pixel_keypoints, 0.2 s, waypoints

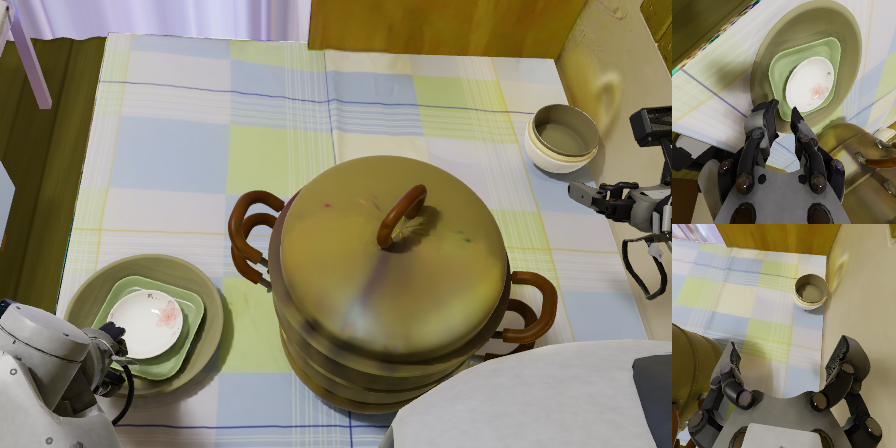R 356 -54 826, -21 -39 89, 98 -11 18, 121. L -276 167 796, -3 16 99, 46 -88 16, 15. Camera 852, 10 -54 -83

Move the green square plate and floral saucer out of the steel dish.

L242714505284692504272727504
